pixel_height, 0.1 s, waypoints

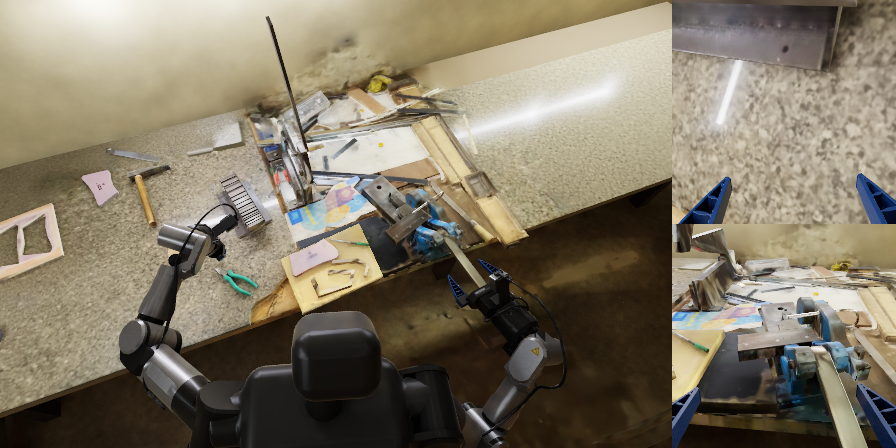R 358 1051 478, -43 26 87, 89 -2 45, 101. L -408 1179 645, 0 87 50, 66 37 -65, 75. Camera 1255, -1 86 52, 100 1 0

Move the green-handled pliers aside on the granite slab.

L226248068489537521501
